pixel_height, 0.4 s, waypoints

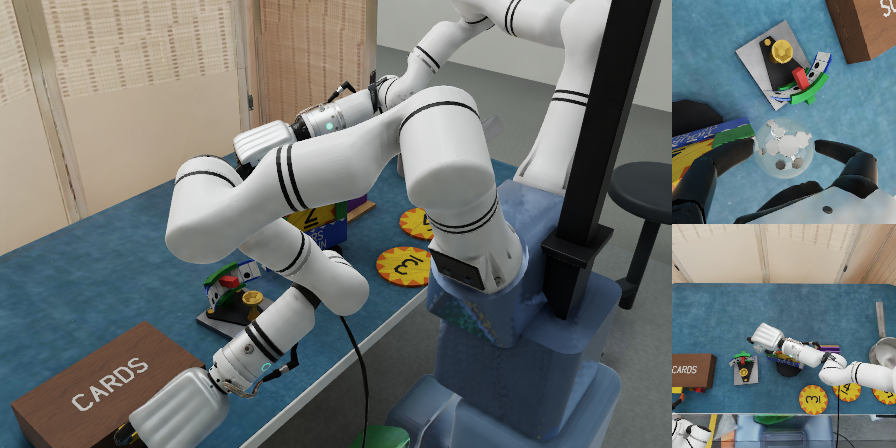R -149 566 949, -21 93 -29, -88 -31 -36, 53, tips 1 87 130, -11 133 158, -18 81 95, -35 85 84, -51 84 72. L -250 678 549, -58 66 49, -64 1 -77, 58, tips 3 83 135, 20 132 160, 26 76 99, 42 76 86, 54 81 69. Camera 762, 0 55 84, 100 0 0

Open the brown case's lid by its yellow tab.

R278160215500523502451t500499501i500500500 L147424084501499502507t500501499i500500500
